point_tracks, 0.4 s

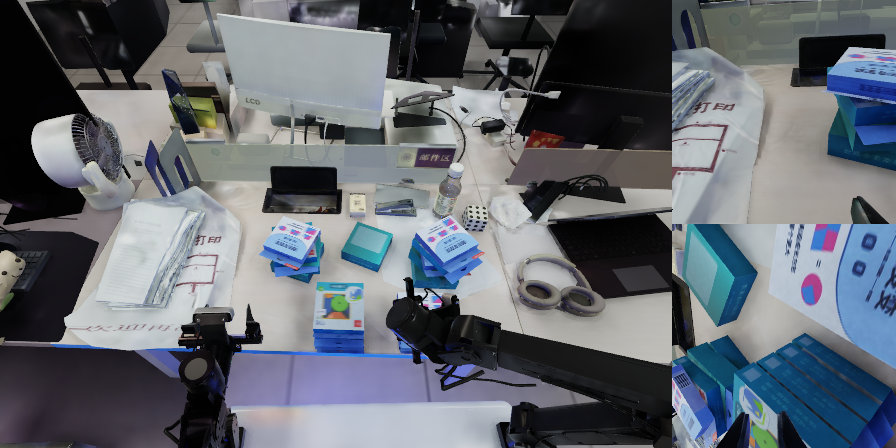R 133 182 739, -18 -8 98, 12 99 11, 14. L -243 192 773, -6 -67 74, 100 0 7, 88. Camera 858, -2 -63 -77
0: (422.0, 330.3, 0.622)
1: (397.2, 301.1, 0.737)
2: (398.8, 316.4, 0.741)
10: (217.1, 361.2, 0.684)
11: (252.1, 309.2, 0.777)
12: (203.1, 310.2, 0.769)

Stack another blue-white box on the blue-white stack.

0: (457.9, 318.5, 0.642)
1: (418.5, 288.5, 0.747)
2: (420.5, 303.0, 0.756)
10: (217.0, 361.1, 0.684)
11: (252.1, 309.1, 0.777)
12: (203.0, 310.1, 0.769)
